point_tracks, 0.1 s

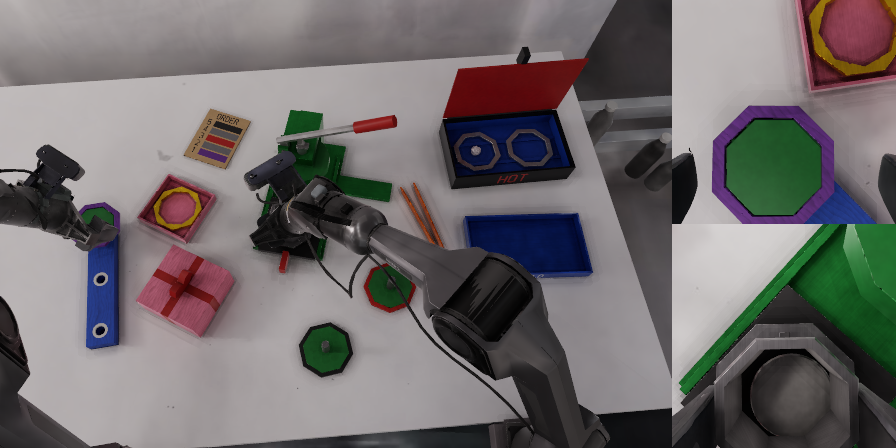R -77 -8 893, -24 7 97, 84 -48 25, 64. L -401 -13 856, 24 9 97, 82 51 -25, 95. Camera 860, 0 -42 -91
0: (303.2, 213.2, 0.777)
1: (268.3, 231.6, 0.883)
2: (311.2, 207.6, 0.903)
10: (28.0, 207.2, 0.740)
11: (113.1, 234.6, 0.842)
12: (62.9, 198.3, 0.871)

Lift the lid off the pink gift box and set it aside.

0: (305.8, 212.8, 0.770)
1: (272.4, 227.9, 0.877)
2: (309.7, 207.0, 0.894)
10: (27.7, 208.6, 0.751)
11: (112.4, 235.4, 0.852)
12: (62.8, 198.8, 0.881)
